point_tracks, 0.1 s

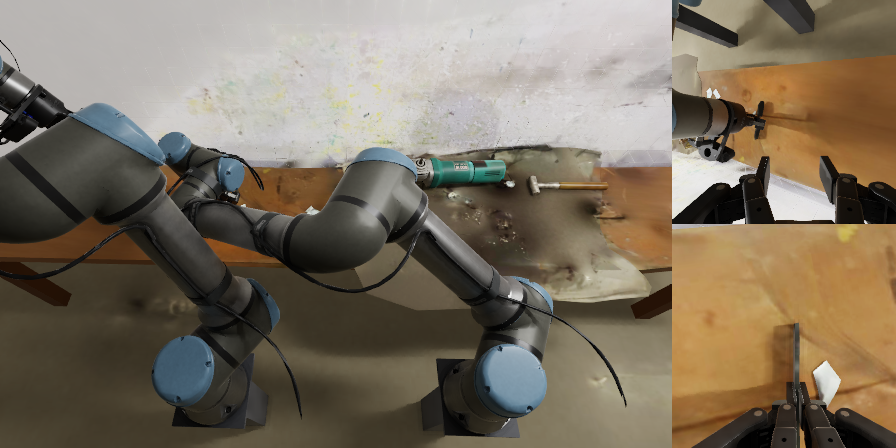R -315 -49 1136, 17 39 91, 97 10 -22, 6. L -569 -179 929, 51 52 68, -86 29 42, 51. Camera 953, -1 -53 -85
0: (210.5, 188.5, 1.027)
1: (225.6, 207.2, 1.139)
2: (233.4, 207.9, 1.133)
10: (50.7, 114.5, 0.847)
11: (92.5, 155.4, 0.944)
12: (110.1, 144.6, 0.915)

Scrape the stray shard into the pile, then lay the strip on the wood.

0: (211.7, 188.2, 1.027)
1: (226.3, 206.9, 1.139)
2: (234.2, 207.6, 1.133)
10: (50.7, 114.6, 0.847)
11: (92.5, 155.4, 0.944)
12: (110.0, 144.7, 0.915)
